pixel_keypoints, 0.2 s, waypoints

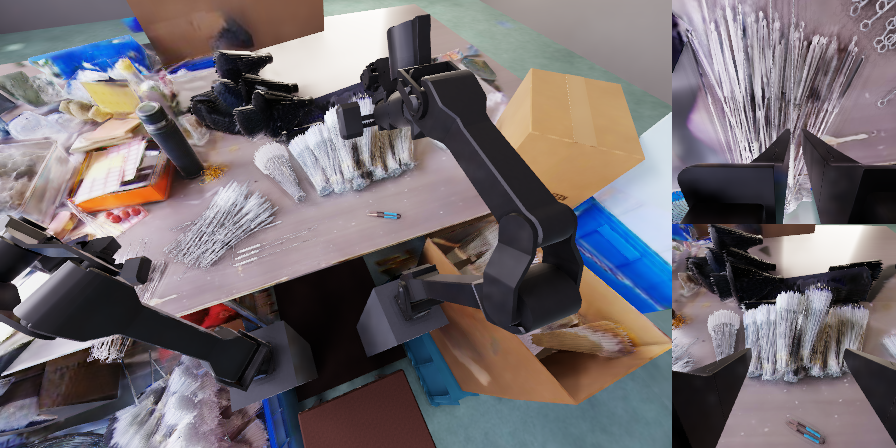R 79 -234 525, -23 -32 92, 95 -27 14, 86. L -509 154 582, 2 53 85, 98 -16 8, 10. Camera 621, -1 -52 -85

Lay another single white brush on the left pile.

R561332500513349500558334500 L264550473315580475299581479
